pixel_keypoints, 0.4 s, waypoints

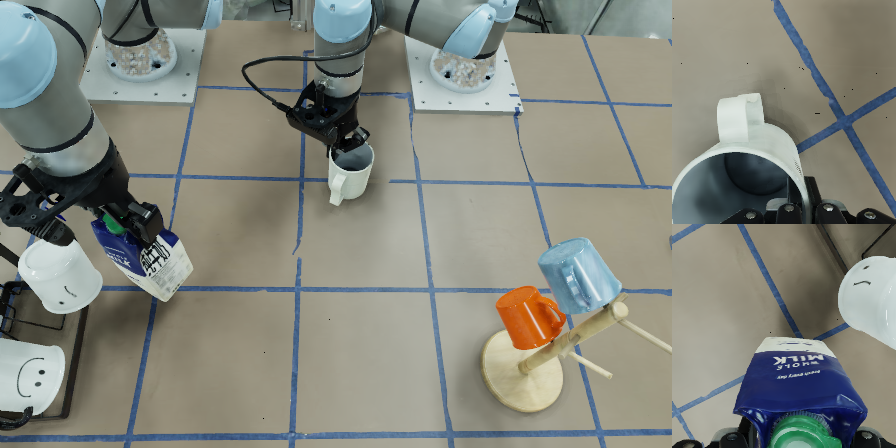R -279 11 647, -2 51 86, -89 -40 22, 54. L -5 -136 893, -4 51 86, -86 -46 23, 7. Camera 791, 6 -50 -86

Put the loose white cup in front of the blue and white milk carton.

R260433499307519505287504492 L502290440494363446504370448
